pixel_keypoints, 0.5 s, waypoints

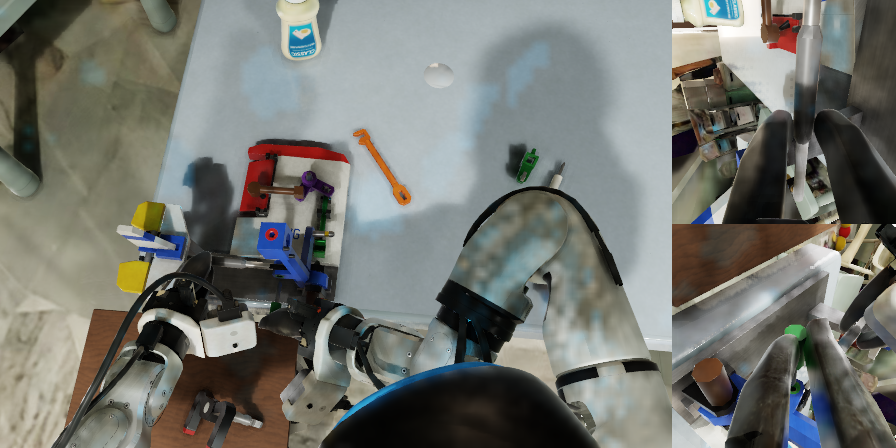R -63 104 589, -70 -9 70, -64 -36 -68, 11. L -155 47 608, 17 -64 75, -5 76 65, 11. Camera 661, 0 -35 -94

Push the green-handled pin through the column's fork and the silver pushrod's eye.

R523663506451631499439624512 L326684500369568494368550506
